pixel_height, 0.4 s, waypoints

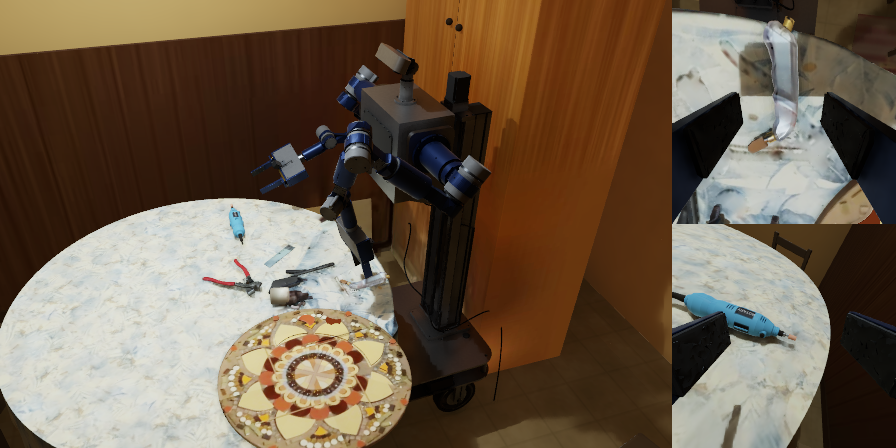R -287 1146 1957, -87 38 -30, -43 -30 85, 86. L 86 1200 1507, 23 97 11, 42 1 -91, 61. Camera 1275, 0 56 83, 100 0 0

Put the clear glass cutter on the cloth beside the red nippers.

R259181128 L367269072500495498499
